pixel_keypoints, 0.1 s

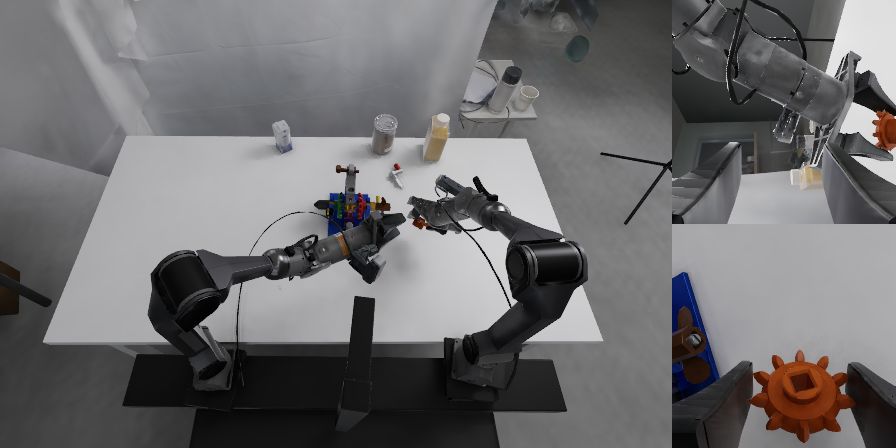R 235 -12 1003, -29 15 94, 85 50 18, 56. L 134 6 815, 89 -31 34, -12 55 82, 44. Camera 927, 2 -52 -85

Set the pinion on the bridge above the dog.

R606494493573505491582516484 L513537516554526517563509523
